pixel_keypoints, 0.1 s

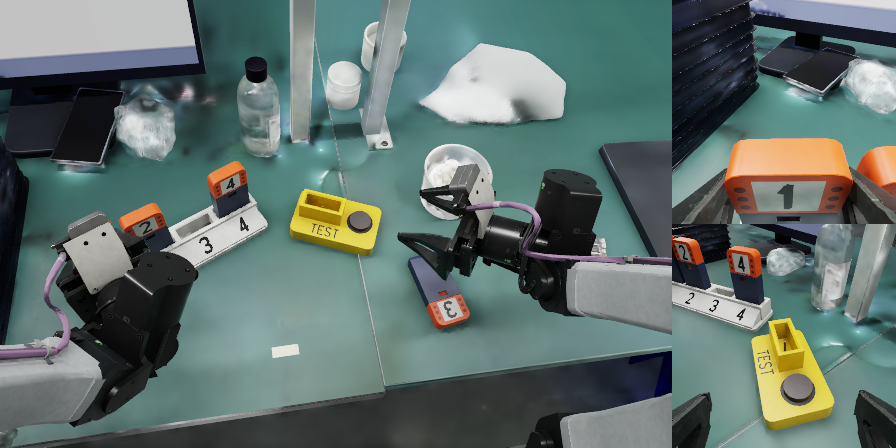R 112 -10 689, -88 -27 40, 45 -75 49, 73. L -306 32 650, -58 -56 59, 81 -48 34, 53. Camera 707, 8 -51 -86

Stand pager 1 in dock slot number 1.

R671526500 L296631508276532497252550517
